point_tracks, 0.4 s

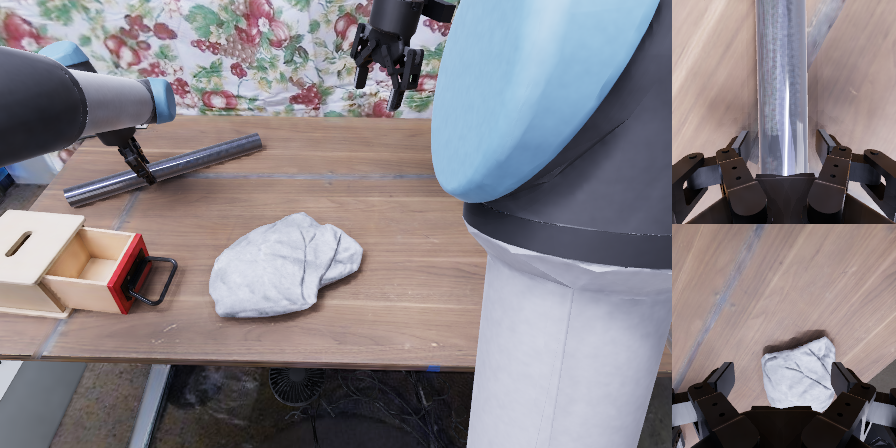R 68 -222 690, -17 76 62, 56 60 -57, 85. L -442 -124 935, 17 61 78, 49 63 -60, 59. Camera 621, 0 -69 -72
0: (393.9, 20.5, 0.615)
1: (357.5, 83.5, 0.720)
2: (395.3, 108.6, 0.660)
10: (116.5, 130.8, 0.842)
11: (150.7, 180.7, 0.911)
12: (143.9, 162.1, 0.959)

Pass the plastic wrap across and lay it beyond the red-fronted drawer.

0: (393.8, 20.6, 0.615)
1: (357.4, 83.5, 0.720)
2: (395.2, 108.7, 0.660)
10: (108.7, 120.2, 0.821)
11: (145.6, 175.4, 0.882)
12: (136.7, 150.7, 0.946)
